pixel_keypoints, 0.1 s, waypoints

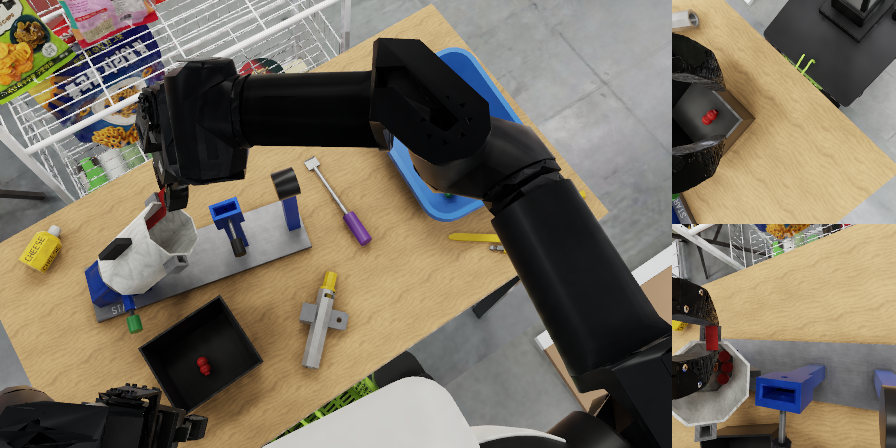R -253 -43 968, -30 40 86, 38 88 -28, 24. L -226 277 920, 3 20 98, -98 -20 7, 44. Camera 1077, 0 -34 -94

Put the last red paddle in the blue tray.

R342395496334447493337464500 L318802501321780501367797501
